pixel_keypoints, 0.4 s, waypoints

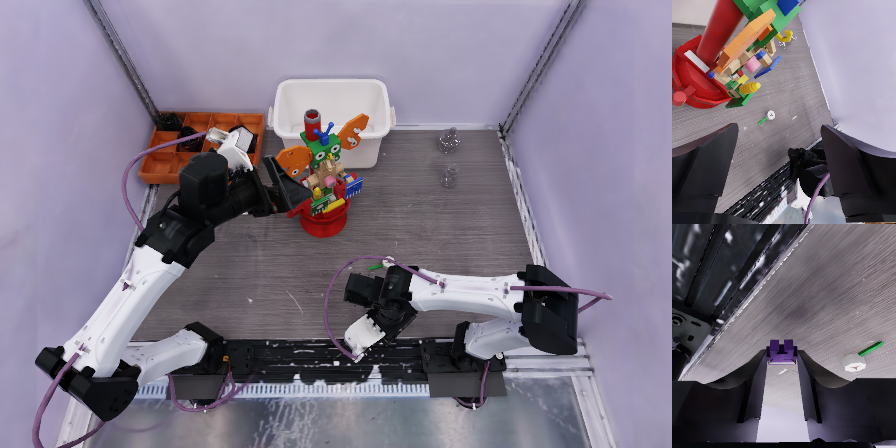R 146 220 917, 2 50 87, -67 -64 38, 31. L -91 -62 754, 63 -43 64, 70 -4 -71, 86. Camera 968, 0 -49 -87

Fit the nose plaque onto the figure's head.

R567611493565642498554626491 L407491501473449498438457503
